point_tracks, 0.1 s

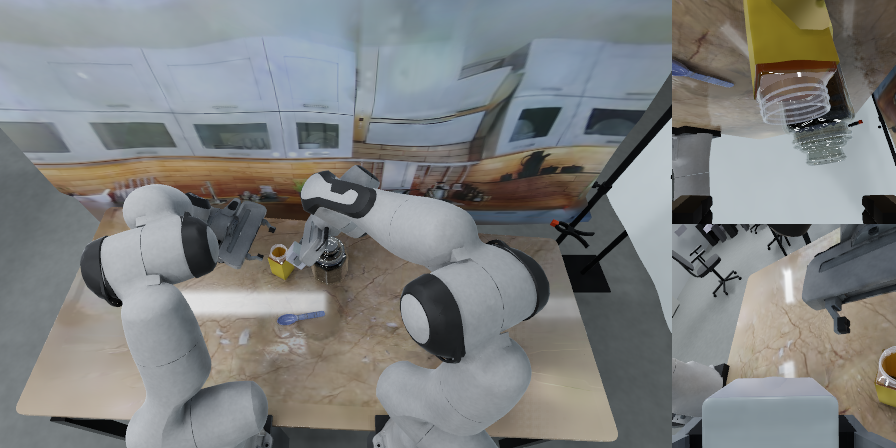R -97 78 1059, -61 70 36, 1 -45 89, 53. L -205 56 1176, 92 38 7, 32 -86 39, 78. Camera 1191, 0 -56 -83
0: (326.7, 221.5, 1.015)
1: (297.9, 261.2, 1.026)
2: (300.5, 246.8, 1.092)
10: (226.9, 227.6, 1.168)
11: (272.1, 228.5, 1.195)
12: (258.9, 258.0, 1.157)

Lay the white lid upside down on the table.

0: (340.8, 231.8, 1.015)
1: (307.6, 264.7, 1.033)
2: (308.8, 259.1, 1.063)
10: (227.3, 241.0, 1.124)
11: (273.9, 235.4, 1.154)
12: (264.9, 268.2, 1.123)
